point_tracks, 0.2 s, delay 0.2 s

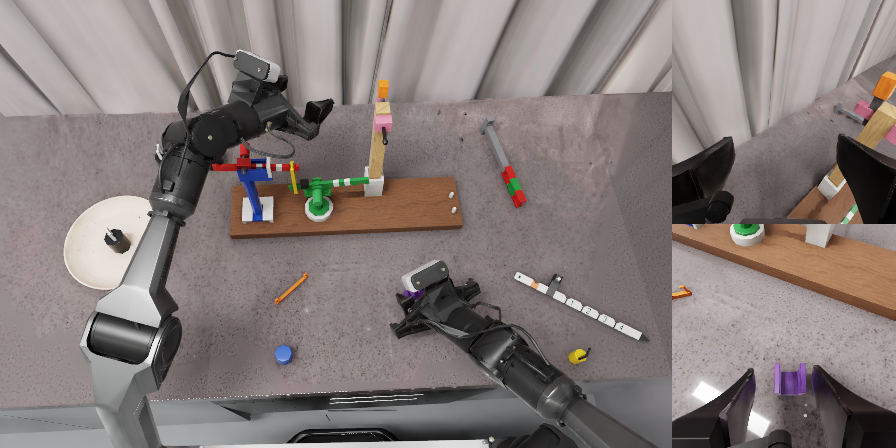R 137 118 830, -35 -22 91, 87 -44 23, 48. L -52 -204 768, 58 -44 69, 79 52 -33, 89. Camera 852, 0 -45 -89
0: (454.0, 319.9, 0.720)
1: (398.1, 301.2, 0.822)
2: (430.4, 282.9, 0.837)
10: (251.2, 119.1, 0.685)
11: (329.9, 112.7, 0.749)
12: (278.2, 83.5, 0.786)

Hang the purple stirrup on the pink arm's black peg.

0: (455.9, 319.3, 0.720)
1: (399.8, 299.9, 0.821)
2: (432.5, 281.6, 0.836)
10: (251.4, 119.2, 0.685)
11: (330.3, 113.0, 0.749)
12: (278.1, 83.5, 0.786)
